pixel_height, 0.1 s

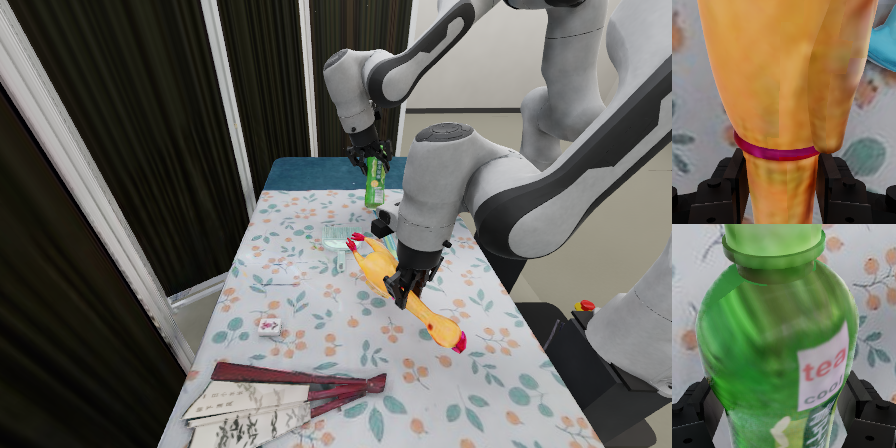R 121 380 803, 37 92 12, 88 -31 -36, 56. L 143 450 372, 0 100 0, 83 0 55, 32. Camera 550, 0 59 81, 100 0 0

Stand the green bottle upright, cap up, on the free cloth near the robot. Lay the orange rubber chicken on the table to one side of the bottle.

R385172173514510493460 L421299100500510500469
